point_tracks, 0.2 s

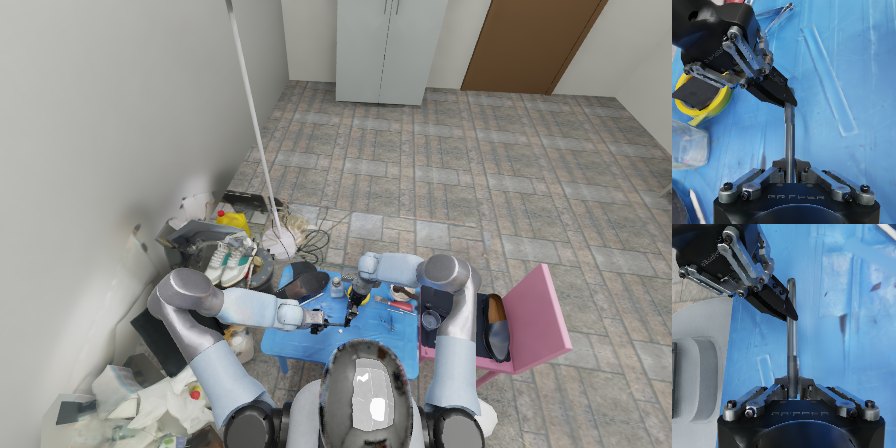R 39 407 1211, -30 86 41, 5 -42 91, 12. L -34 405 1209, 41 37 83, -7 92 -38, 11. Camera 1253, 2 -62 -79
0: (355.1, 302.1, 1.161)
1: (345.4, 327.2, 1.196)
2: (345.6, 321.5, 1.225)
10: (313.7, 320.9, 1.109)
11: (327.4, 328.0, 1.203)
12: (328.0, 320.0, 1.215)

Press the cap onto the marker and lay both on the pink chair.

0: (355.4, 302.0, 1.159)
1: (345.5, 326.0, 1.200)
2: (345.6, 322.4, 1.218)
10: (314.1, 320.9, 1.109)
11: (328.0, 326.6, 1.204)
12: (328.4, 321.4, 1.212)
